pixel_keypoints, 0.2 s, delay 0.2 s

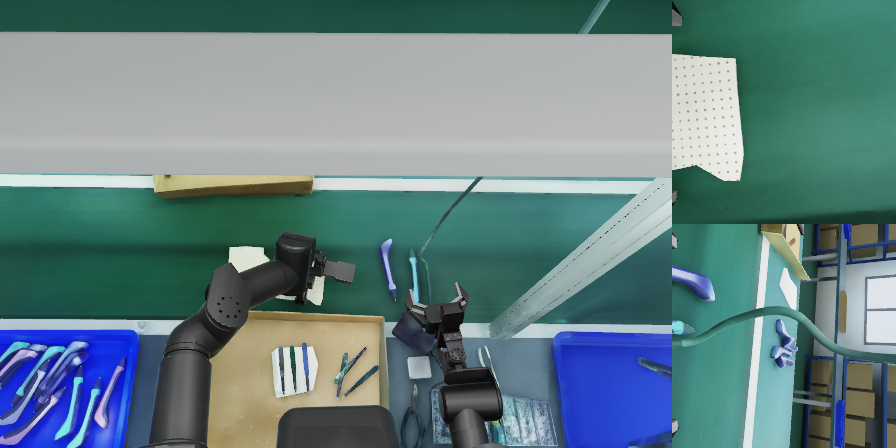R 236 148 1283, -13 -76 64, 99 -14 3, 107. L -78 160 1415, 0 40 92, -21 90 -39, 107. Camera 1356, 0 -41 -91

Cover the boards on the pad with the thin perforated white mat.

L469571513467621513476564510
